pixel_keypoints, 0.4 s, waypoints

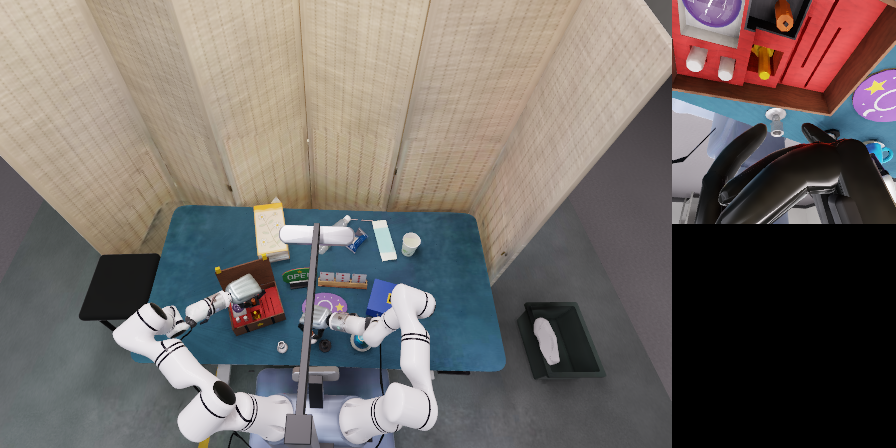R -90 406 1331, -26 90 34, -87 -37 32, 23, tips -22 103 111, -42 122 137, -43 79 93, -54 79 74, -68 84 61. L -297 280 1326, 32 75 58, 77 -57 30, 27, tips 30 95 118, 53 120 135, 49 78 87, 63 78 74, 72 83 55. Camera 1402, 2 -56 -83

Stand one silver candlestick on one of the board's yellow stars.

R507589537499630542494625538i500500500m500500500r500500500 L397595463426615458416636451t500500499i500499500
